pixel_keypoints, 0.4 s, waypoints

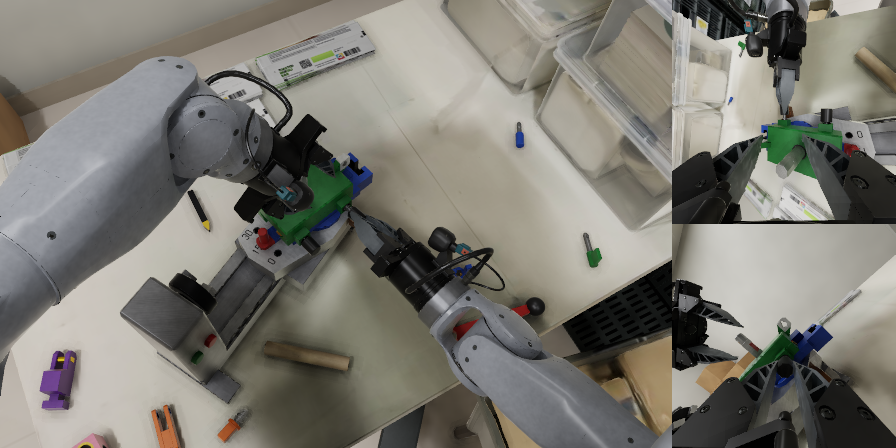R 33 -9 792, -65 -67 34, 51 -6 86, 17. L -27 -48 735, 48 20 85, -62 76 18, 49. Camera 809, 0 -46 -89

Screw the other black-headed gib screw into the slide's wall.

R585581501522488509525495493 L424404500462477500497412499
